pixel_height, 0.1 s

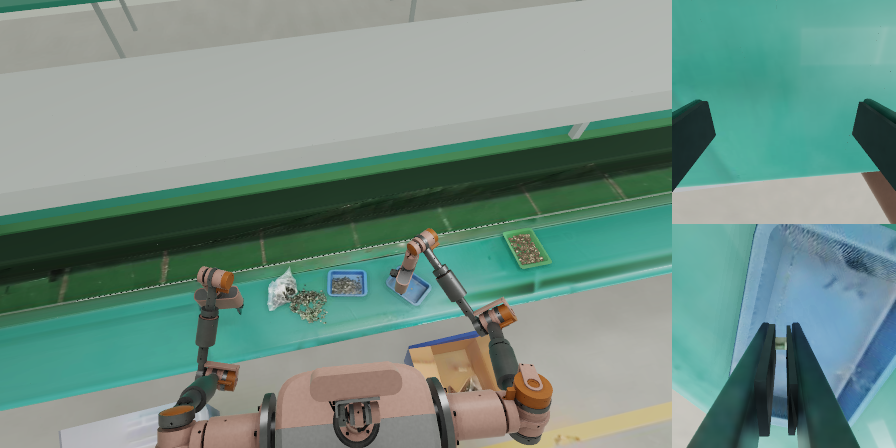R 234 1339 609, 0 100 0, 41 0 91, 5. L -422 1299 493, 0 100 -2, 100 0 8, 78. Camera 1386, -2 83 56, 100 2 0

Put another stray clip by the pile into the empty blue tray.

R407284043501501501495 L228311087
